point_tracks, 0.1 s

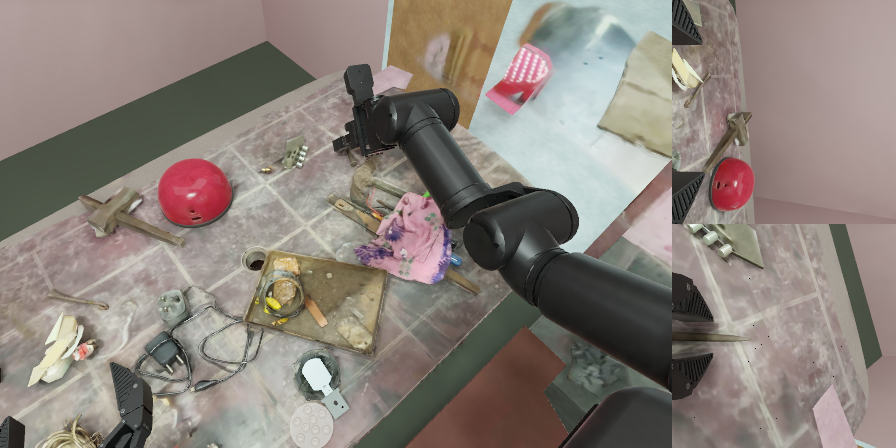R 29 -189 1015, -24 -1 97, 95 -23 23, 30. L -316 187 498, -50 -53 69, 86 -43 28, 108. Camera 752, 0 -56 -83
0: (363.3, 135.4, 0.898)
1: (338.4, 147.0, 1.009)
2: (357.9, 143.1, 1.021)
10: (74.4, 479.6, 0.416)
11: (121.3, 354.7, 0.516)
12: (8.6, 413.4, 0.480)

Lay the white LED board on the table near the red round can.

0: (366.0, 129.9, 0.874)
1: (340.0, 142.4, 0.985)
2: (360.3, 138.4, 0.997)
